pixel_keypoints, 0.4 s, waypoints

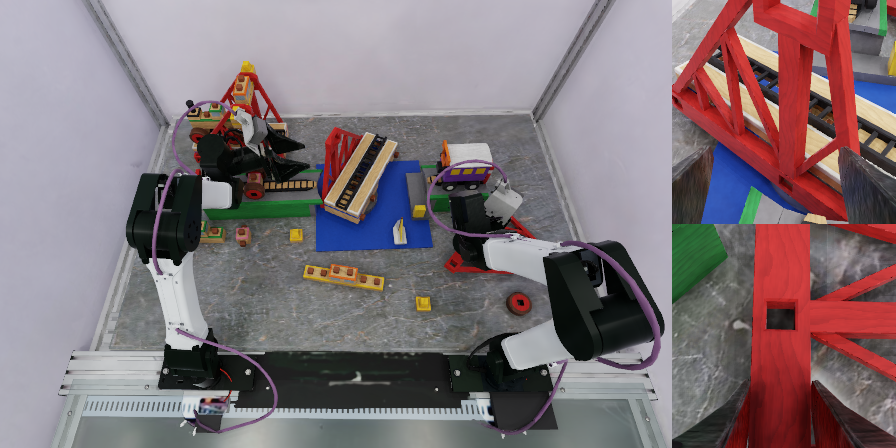R 354 15 911, 55 -27 79, 75 58 -32, 28. L -82 -165 881, 96 -27 2, 25 84 -48, 60. Camera 850, -3 -49 -87

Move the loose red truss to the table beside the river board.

R631537510644505497656518500 L417417500469418498463376502
